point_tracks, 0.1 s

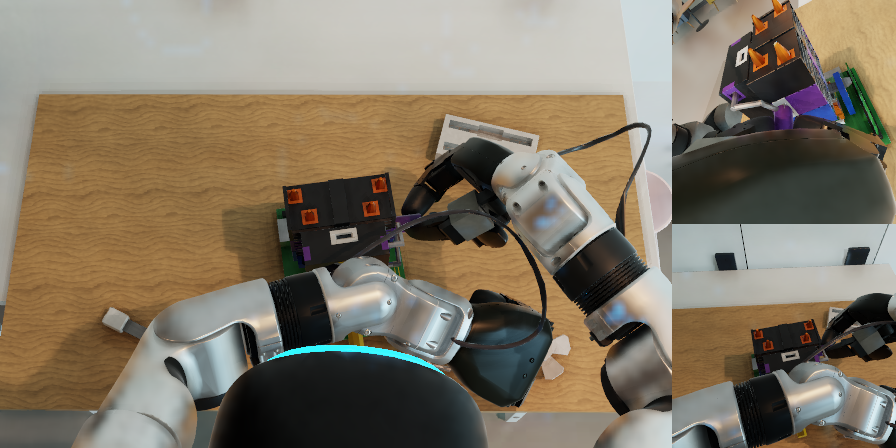R 74 1 811, -84 46 31, -4 -61 79, 13, tips -30 75 133, -27 95 125, -56 40 57. L 134 126 827, -3 5 100, 83 56 0, 13, tips 0 73 129, 3 93 132, 43 42 57. Camera 859, -1 -38 -92
0: (528.5, 164.3, 0.774)
1: (415.9, 235.7, 0.798)
2: (411.9, 214.1, 0.825)
3: (-0.030, 0.075, 0.133)
4: (-0.027, 0.095, 0.125)
5: (-0.056, 0.040, 0.057)
10: (503.4, 368.9, 0.707)
11: (489.5, 364.2, 0.827)
12: (460.9, 344.8, 0.827)
13: (0.000, 0.073, 0.129)
14: (0.003, 0.093, 0.132)
15: (0.043, 0.042, 0.057)

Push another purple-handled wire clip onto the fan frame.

0: (528.6, 164.6, 0.775)
1: (415.2, 231.4, 0.804)
2: (412.8, 218.5, 0.819)
4: (-0.028, 0.095, 0.125)
10: (492.1, 341.8, 0.669)
11: (478.9, 344.7, 0.787)
12: (459.6, 334.1, 0.788)
13: (0.000, 0.072, 0.130)
